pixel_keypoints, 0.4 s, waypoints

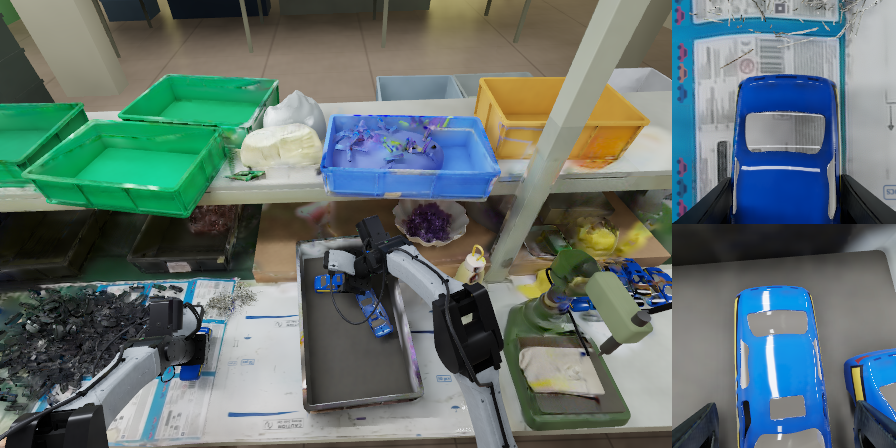R 17 150 969, -55 40 73, 3 -87 49, 67. L -347 307 873, -4 30 95, 100 -1 4, 51. Camera 890, -3 -70 -71

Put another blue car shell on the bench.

R529566522503605522503566518 L348699532372694526360694529
